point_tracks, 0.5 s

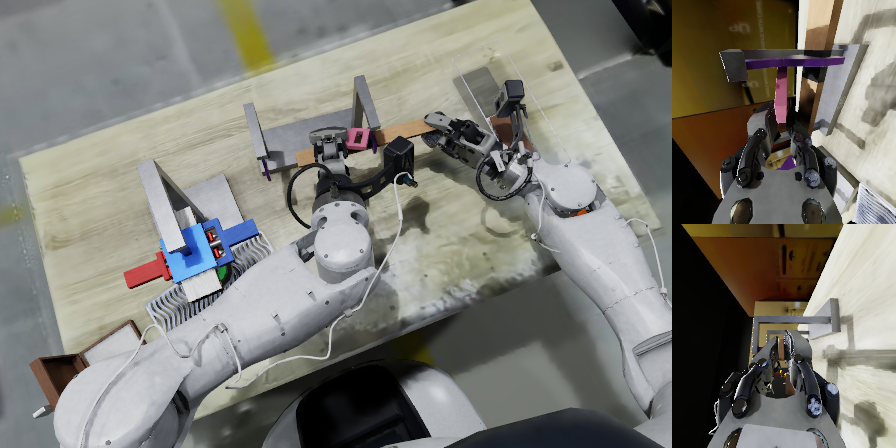R 157 -175 849, -83 -54 15, 2 25 97, 8. L -12 -142 814, -9 -78 62, 12 61 79, 8. Camera 908, 0 -26 -96
0: (490.8, 157.6, 0.831)
1: (430.3, 116.8, 0.835)
2: (427.6, 124.2, 0.863)
10: (335.3, 191.1, 0.740)
11: (330.0, 142.6, 0.825)
12: (327.8, 129.9, 0.803)

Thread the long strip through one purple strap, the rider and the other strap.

0: (480.9, 159.7, 0.823)
1: (419.3, 120.1, 0.834)
2: (417.9, 125.3, 0.853)
10: (337.2, 190.4, 0.740)
11: (331.4, 140.3, 0.822)
12: (329.9, 131.1, 0.807)
